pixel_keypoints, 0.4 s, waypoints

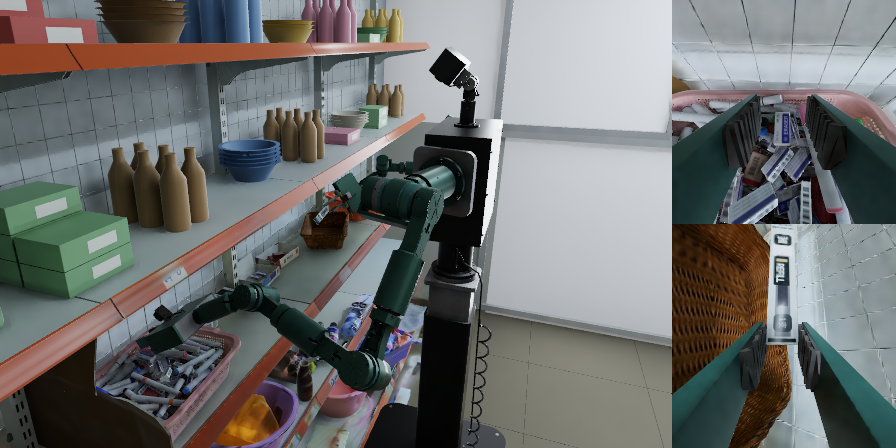R -32 -68 2100, -79 54 -29, -51 -84 -16, 26. L -430 261 1146, -82 38 44, 32 -33 89, 36. Camera 779, 0 -94 -34

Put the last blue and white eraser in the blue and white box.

R514456503494484505492478507 L344652505318672504304690510
